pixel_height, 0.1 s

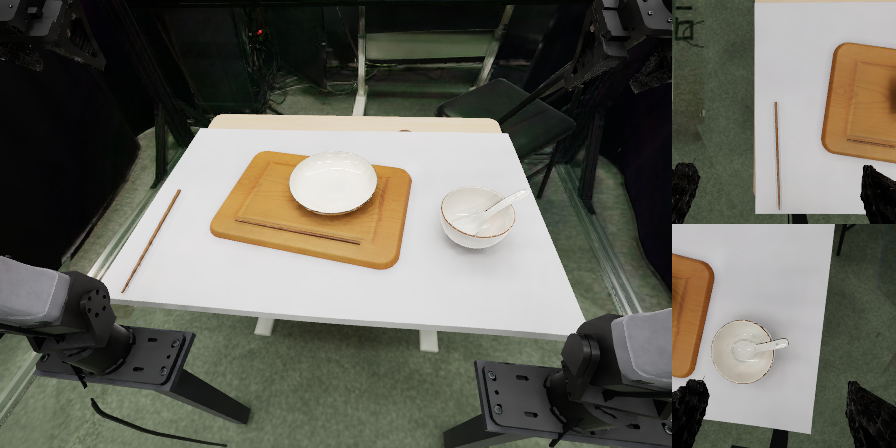R 303 186 352, -7 93 37, 100 9 -3, 78. L -362 154 416, 5 90 44, 99 1 -14, 94. Camera 465, -4 78 63, 100 6 0

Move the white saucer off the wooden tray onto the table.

R528103230490491524485
